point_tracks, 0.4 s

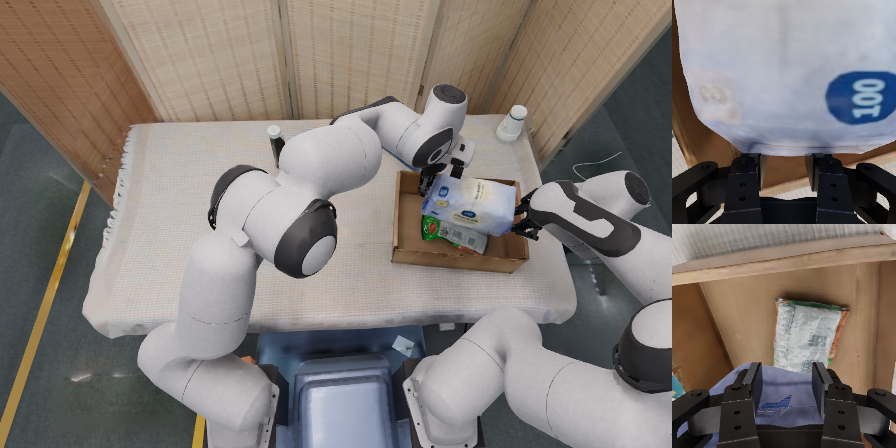R 473 -11 1062, -29 17 94, -27 93 -26, 35. L 246 -101 1095, 5 50 86, -40 80 -44, 28. Camera 1108, 0 -47 -88
0: (550.2, 210.5, 0.949)
1: (515.9, 210.3, 1.069)
2: (512.7, 229.5, 1.055)
10: (433.0, 159.0, 0.991)
11: (423.1, 193.8, 1.085)
12: (428.4, 180.4, 1.106)

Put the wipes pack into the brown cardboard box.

0: (531.7, 221.6, 1.004)
1: (499.5, 219.5, 1.123)
2: (496.8, 238.2, 1.109)
10: (430.6, 175.6, 1.044)
11: (422.0, 207.3, 1.137)
12: (427.0, 194.1, 1.158)
